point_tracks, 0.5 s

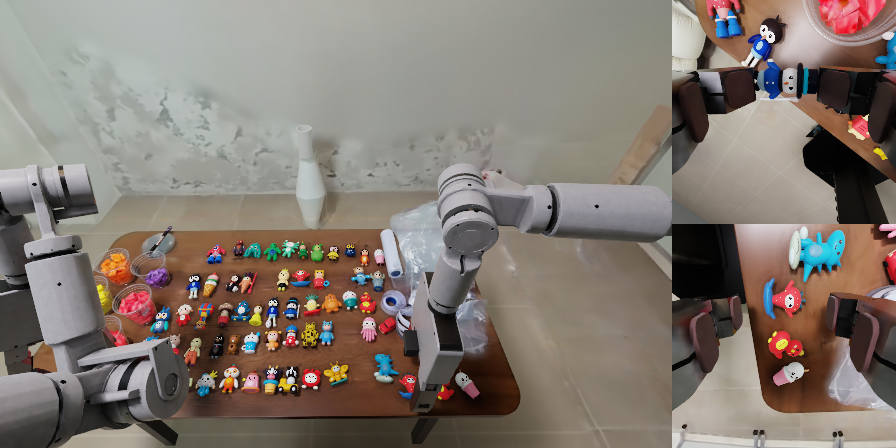R 174 340 709, 1 73 68, 8 -68 73, 101. L -564 326 689, -18 82 54, 81 -19 56, 42. Base. Camera 796, -1 -73 -68
0: (424.4, 352.4, 0.628)
1: (417.6, 407.4, 0.665)
2: (412.2, 351.0, 0.753)
10: (58.1, 340.3, 0.624)
11: (91.9, 368.9, 0.706)
12: (55.6, 381.8, 0.672)
base: (0.000, 0.000, 0.000)

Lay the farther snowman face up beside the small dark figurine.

0: (424.2, 352.4, 0.628)
1: (417.5, 407.4, 0.665)
2: (412.1, 351.1, 0.753)
10: (58.3, 350.5, 0.649)
11: (101.5, 375.3, 0.731)
12: (69.6, 392.9, 0.699)
